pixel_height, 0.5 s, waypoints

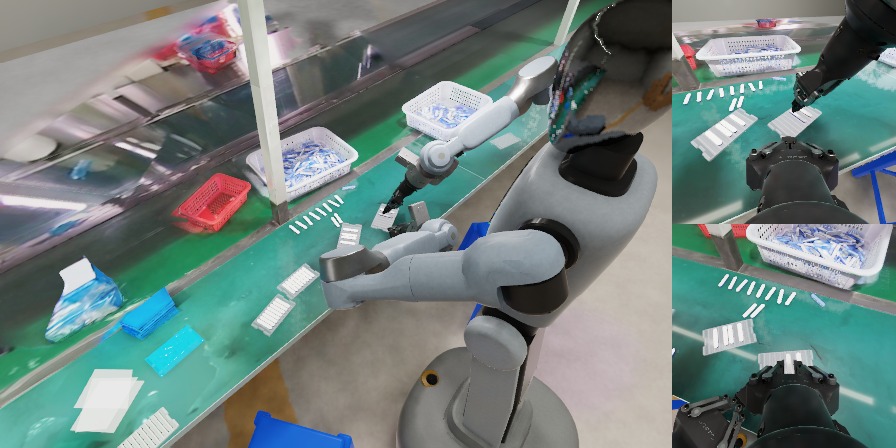R 161 983 1024, -40 89 20, 44 0 90, 17. L 168 1004 957, -32 64 70, 91 1 41, 0. Camera 1016, 0 72 70, 100 0 0

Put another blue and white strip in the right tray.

R345213038500561501501 L389229011
